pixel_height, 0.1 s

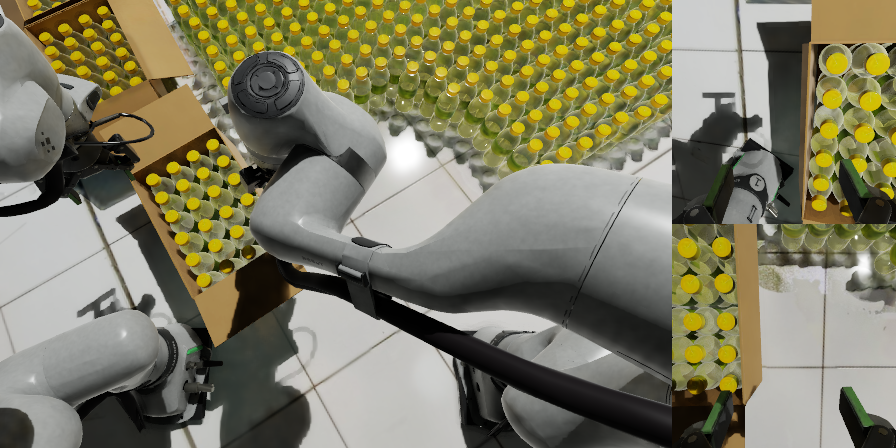R -119 607 285, -14 97 20, 83 0 56, 90. L -454 605 254, -20 97 -12, 79 24 56, 91. Camera 929, -4 96 28, 100 4 0

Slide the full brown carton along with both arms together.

R285171323501500500501 L105188324498500500499
